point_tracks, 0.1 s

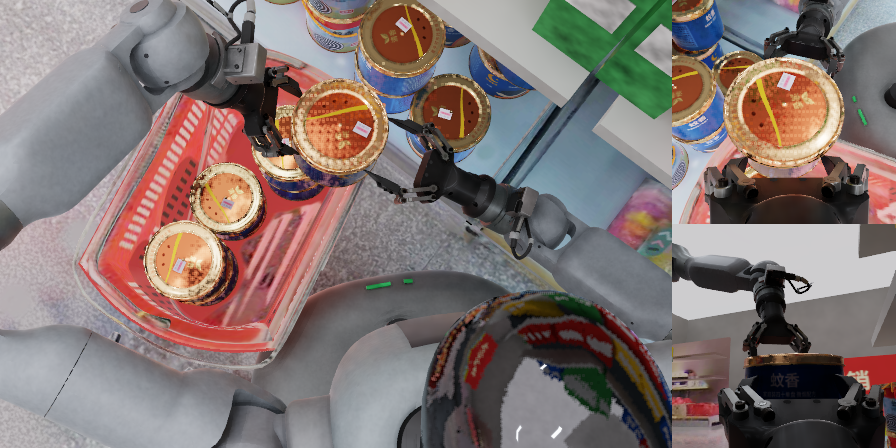R 61 -114 1072, -86 -39 -32, 36 -92 16, 83. L -54 -142 1063, 46 18 87, -8 98 -16, 82. Camera 1327, 0 -16 -99
0: (445.3, 179.1, 1.111)
1: (365.3, 177.4, 1.064)
2: (390.3, 113.0, 1.081)
10: (252.1, 97.5, 0.959)
11: (295.6, 159.3, 1.055)
12: (301.7, 91.1, 1.071)

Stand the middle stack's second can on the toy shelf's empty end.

0: (461.0, 179.2, 1.097)
1: (381.1, 174.2, 1.050)
2: (406.8, 112.2, 1.065)
10: (275.8, 95.0, 0.951)
11: (319.3, 158.1, 1.044)
12: (328.5, 92.2, 1.060)
